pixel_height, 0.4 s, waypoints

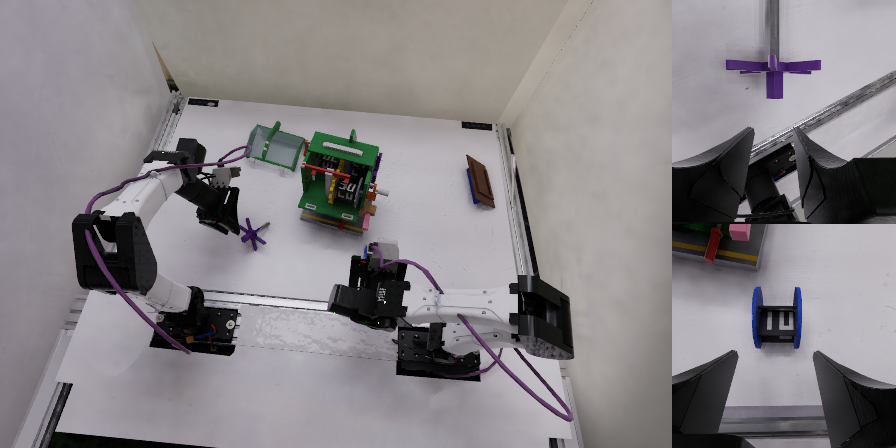R 112 826 304, 9 50 86, 99 -1 -10, 73. L -257 816 416, 46 89 2, 86 -44 -27, 40. Camera 922, 2 88 47, 100 -2 0

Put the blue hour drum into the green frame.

R374271096500500500501 L232226106506499498501
